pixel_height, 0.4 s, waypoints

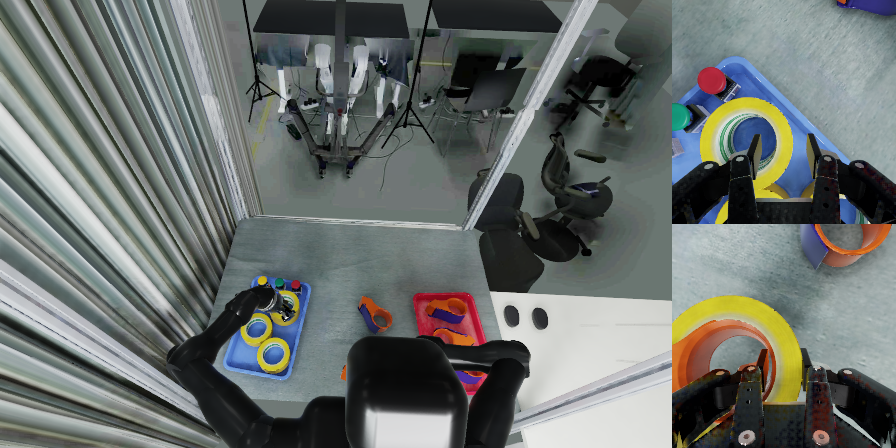R 183 1194 362, -22 95 20, 94 16 29, 31. L -150 1154 525, 35 90 24, 58 0 -82, 46. Camera 1284, 1 78 62, 100 -2 0

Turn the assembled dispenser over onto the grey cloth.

R383362040511496492469 L289308130500500500501
